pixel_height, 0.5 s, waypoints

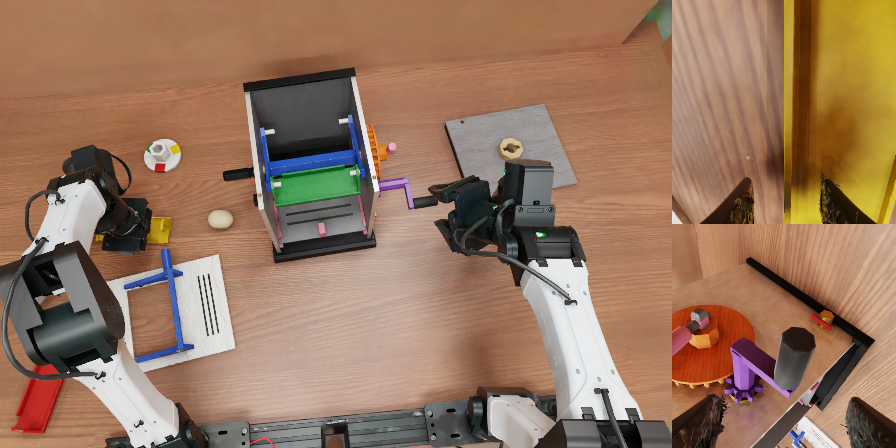R 163 758 301, -50 71 50, 25 67 -69, 54. L -392 925 300, -1 100 1, 4 -1 100, 32. Camera 947, -1 94 34, 100 1 0

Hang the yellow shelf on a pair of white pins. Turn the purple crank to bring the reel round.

R425202150492512510501 L142239023500500500501
